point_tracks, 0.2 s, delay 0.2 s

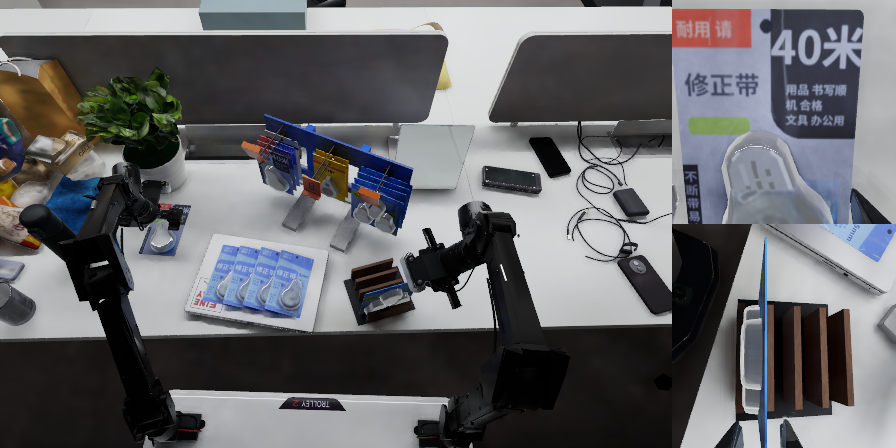R 171 119 882, -56 43 71, -28 -90 32, 20. L -479 5 1123, 1 33 94, 100 8 -4, 87. Camera 987, 1 -54 -84
0: (458.8, 258.6, 0.797)
1: (418.9, 288.2, 0.875)
2: (412.5, 270.6, 0.888)
10: (140.6, 209.9, 1.010)
11: (179.9, 227.2, 1.121)
12: (141.4, 224.2, 1.125)

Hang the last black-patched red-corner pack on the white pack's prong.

0: (454.6, 256.4, 0.814)
1: (418.0, 288.7, 0.890)
2: (411.4, 271.8, 0.906)
10: (143.2, 211.5, 1.022)
11: (182.4, 227.9, 1.134)
12: (144.1, 225.1, 1.138)
